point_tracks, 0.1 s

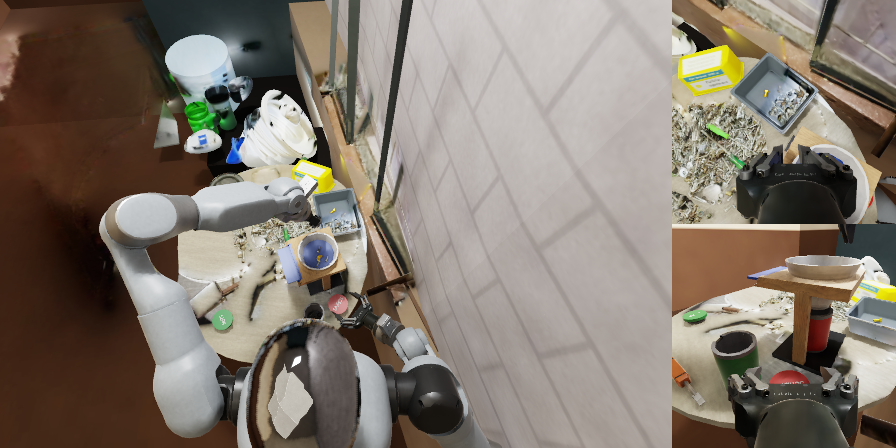R 16 269 1216, -68 -29 67, 64 -69 35, 85. L -67 -4 1177, 22 22 95, 78 55 -30, 23. Camera 1281, 1 -45 -89
0: (366.4, 318.4, 1.136)
1: (330.8, 313.9, 1.198)
2: (350.1, 290.5, 1.235)
10: (305.0, 214.1, 1.063)
11: (320.7, 226.5, 1.171)
12: (310.9, 219.4, 1.184)

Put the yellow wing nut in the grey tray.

0: (366.4, 318.3, 1.136)
1: (330.7, 314.0, 1.198)
2: (350.1, 290.4, 1.235)
10: (306.4, 223.0, 1.044)
11: (321.1, 234.6, 1.153)
12: (310.7, 227.7, 1.165)
